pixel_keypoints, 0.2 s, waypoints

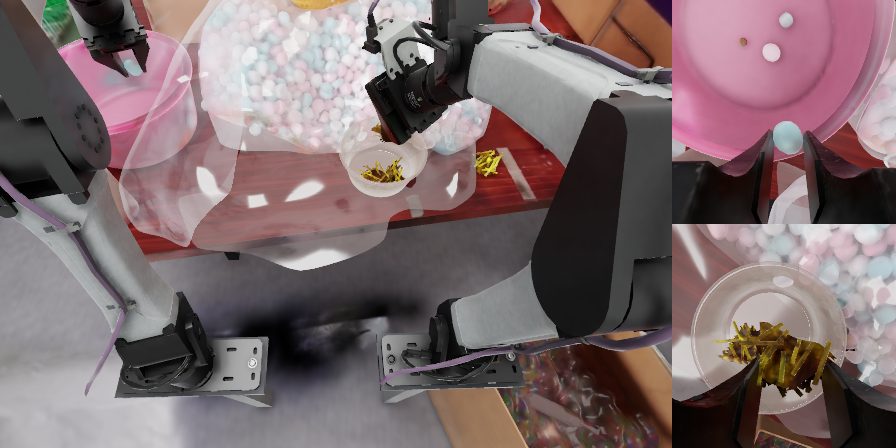R 101 -166 601, -39 -9 92, 74 -62 25, 47. L -330 -257 575, -25 4 97, 91 -35 25, 24. Camera 564, 1 -50 -87

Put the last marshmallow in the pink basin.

R585333533526366520548332517 L231188581284235563259239573
